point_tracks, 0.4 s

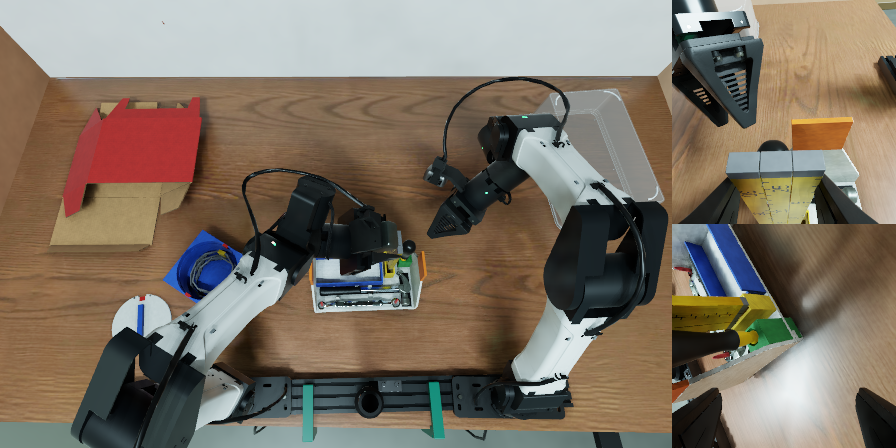R 200 2 761, -56 55 61, 46 -40 79, 70. L 98 37 681, 91 8 40, 5 95 -30, 39. Camera 820, -2 -37 -93
0: (487.9, 187.4, 0.688)
1: (432.3, 234.8, 0.726)
2: (444.1, 216.0, 0.797)
10: (328.6, 241.0, 0.633)
11: (393.6, 261.8, 0.672)
12: (390.6, 229.0, 0.689)

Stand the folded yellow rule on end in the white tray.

0: (487.9, 187.4, 0.688)
1: (432.3, 234.8, 0.726)
2: (444.1, 215.9, 0.797)
10: (328.1, 247.2, 0.631)
11: (391.4, 254.5, 0.679)
12: (389.9, 243.4, 0.685)
